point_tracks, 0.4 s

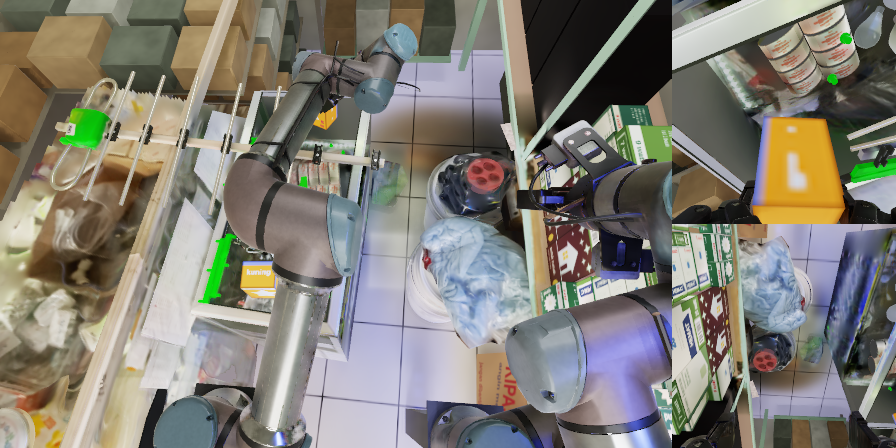R 335 -37 610, 10 -7 99, -100 -2 10, 88. L -32 -337 1107, -57 17 81, -48 73 -49, 62. Camera 984, -6 -39 -92
0: (602.0, 200.6, 0.490)
1: (595.4, 199.6, 0.604)
2: (520.8, 198.8, 0.615)
10: (350.5, 81.7, 1.010)
11: (316.9, 110.4, 1.087)
12: (331.6, 92.9, 1.127)

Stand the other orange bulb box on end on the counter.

10: (341.8, 65.9, 0.978)
11: (311.4, 89.3, 1.066)
12: (325.5, 91.9, 1.089)
